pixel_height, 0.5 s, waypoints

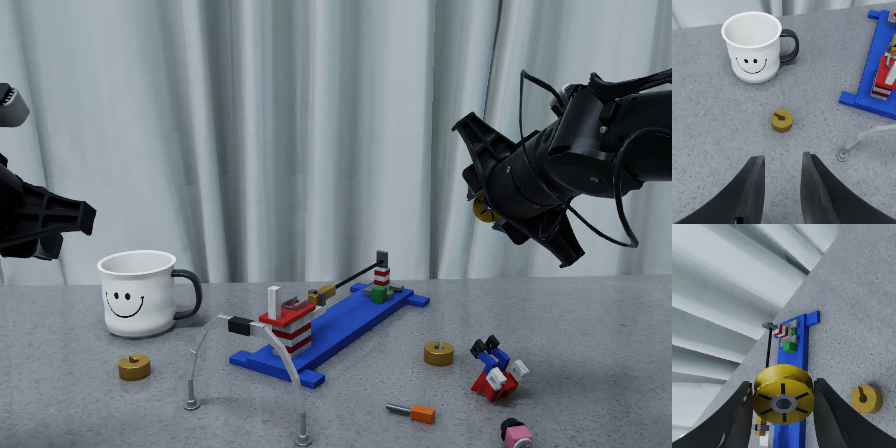R 156 171 691, -12 44 89, 60 75 -28, 31. L -246 170 560, 13 57 81, 99 0 -16, 20. Camera 369, 0 27 96, 100 0 0

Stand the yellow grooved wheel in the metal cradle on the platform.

R442136267539462475489 L036242200500500500501
